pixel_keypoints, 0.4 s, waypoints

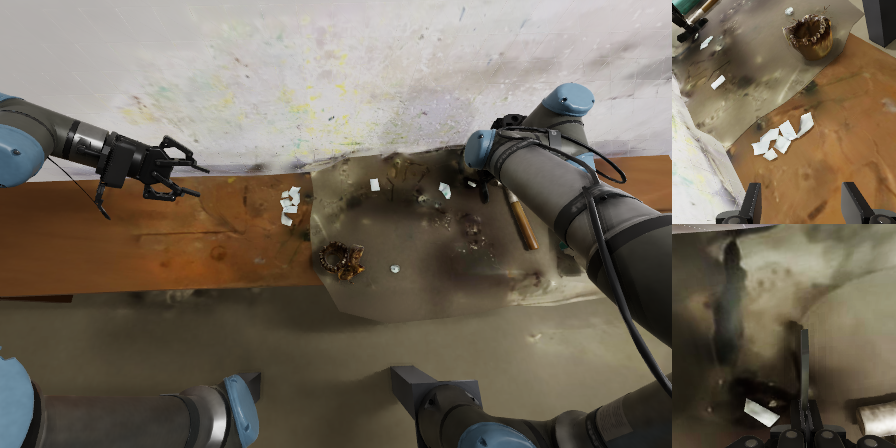R 449 -134 805, -1 33 94, 100 -1 1, 5. L -313 -97 617, 73 26 64, -44 89 14, 55. Camera 736, 1 -33 -95

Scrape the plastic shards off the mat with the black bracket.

R665401498640434498645434498 L304406499359461500372413499
